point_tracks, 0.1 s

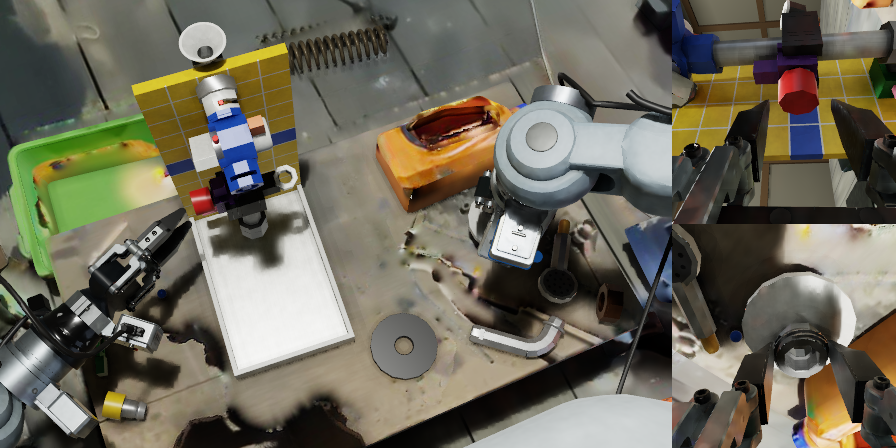R 213 -14 990, 8 15 99, -94 -30 12, 36. L -175 -1 880, 66 -70 27, -2 34 94, 40. Camera 984, 0 -38 -92
0: (519.0, 195.1, 0.872)
1: (526.3, 219.6, 0.987)
2: (483.3, 206.2, 0.994)
10: (101.3, 301.0, 0.848)
11: (184.7, 232.1, 0.909)
12: (175.8, 213.6, 0.852)

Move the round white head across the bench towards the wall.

0: (500.7, 206.1, 0.864)
1: (494.6, 226.4, 0.981)
2: (478.8, 223.0, 0.983)
10: (101.0, 300.7, 0.848)
11: (184.5, 232.0, 0.909)
12: (175.6, 213.3, 0.852)
